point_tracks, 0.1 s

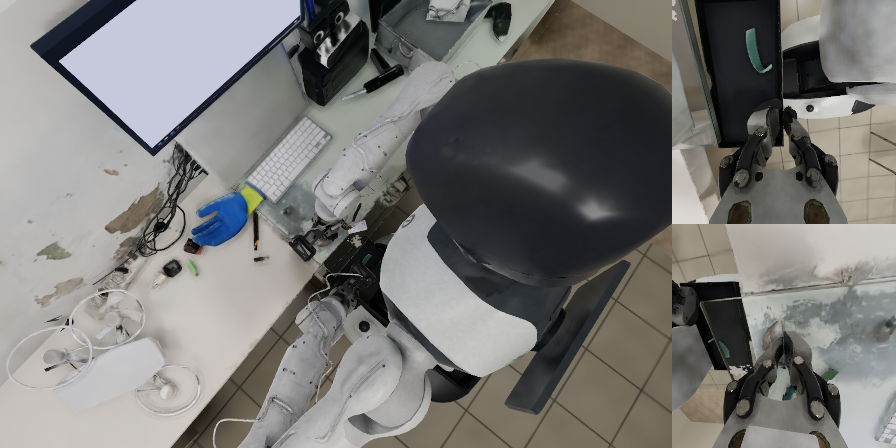R -43 38 971, -19 47 86, -70 -68 21, 0. L 55 193 988, 39 -19 90, 69 70 -15, 2. Camera 983, 0 -22 -98
0: (328.1, 217.4, 0.868)
1: (323.7, 239.2, 0.969)
2: (319.1, 234.6, 0.974)
10: (339.2, 304.2, 0.879)
11: (356.8, 290.5, 0.986)
12: (351.7, 285.2, 0.989)

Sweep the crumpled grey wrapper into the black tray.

0: (334.8, 224.5, 0.866)
1: (332.8, 247.5, 0.965)
2: (328.1, 243.0, 0.971)
10: (339.2, 304.3, 0.879)
11: (356.5, 290.3, 0.986)
12: (351.9, 285.4, 0.989)
